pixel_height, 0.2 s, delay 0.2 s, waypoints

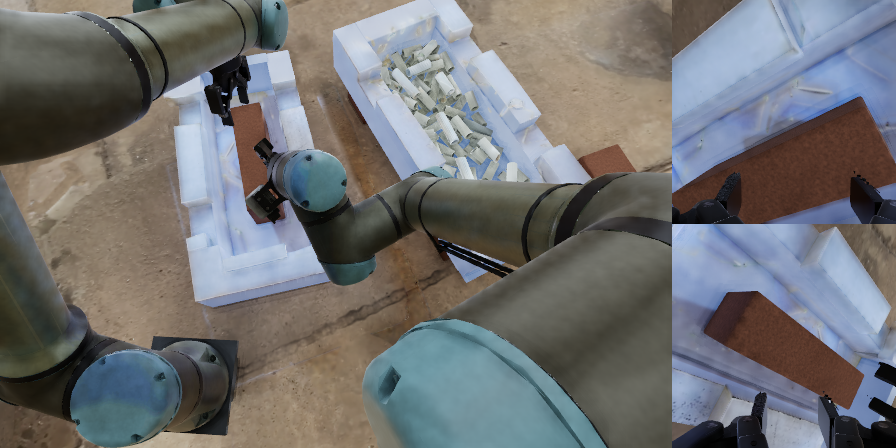R -129 690 341, -33 82 47, -61 -56 56, 41. L -237 741 510, 1 94 -34, 27 33 90, 80. Camera 925, -2 95 31, 100 2 0

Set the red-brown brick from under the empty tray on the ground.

R291172224514438496492 L239120188511536494501
